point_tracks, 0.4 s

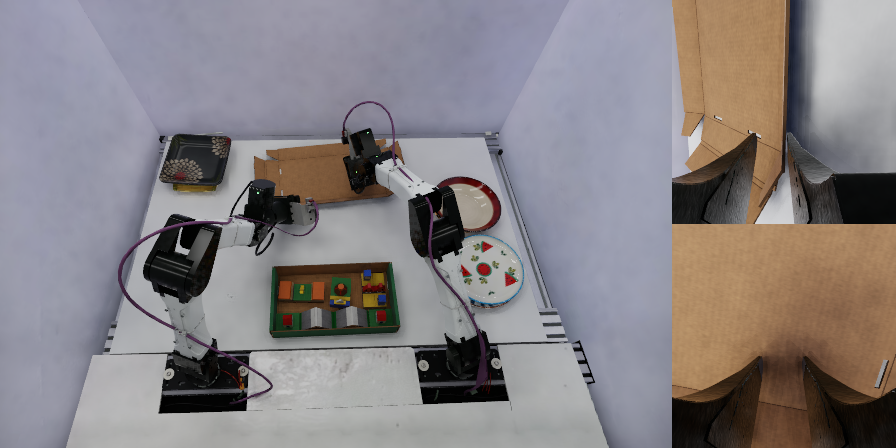R 68 -130 1166, -20 -7 98, 94 -29 17, 30. L -139 -61 1101, 50 -28 82, 12 96 25, 24. Camera 953, 1 -51 -86
0: (368.6, 181.2, 1.049)
1: (350.2, 184.8, 1.162)
2: (365.1, 180.6, 1.171)
10: (262.5, 214.0, 1.002)
11: (290.3, 210.7, 1.106)
12: (288.1, 196.5, 1.095)

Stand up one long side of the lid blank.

0: (368.6, 181.2, 1.049)
1: (350.2, 184.8, 1.162)
2: (364.9, 180.6, 1.170)
10: (260.9, 213.7, 1.006)
11: (289.4, 210.8, 1.109)
12: (287.3, 196.4, 1.098)
